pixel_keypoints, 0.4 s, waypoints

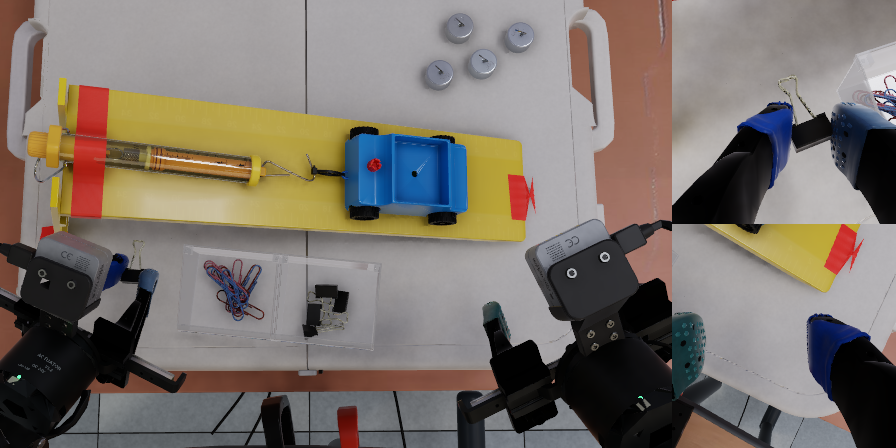R 138 55 506, -23 -38 89, 90 -42 5, 45. L -164 41 573, 33 -55 77, 90 42 -9, 21. Camera 638, -2 -16 -99

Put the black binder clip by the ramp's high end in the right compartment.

R794766498649644498736582499 L254724421361581446339563443
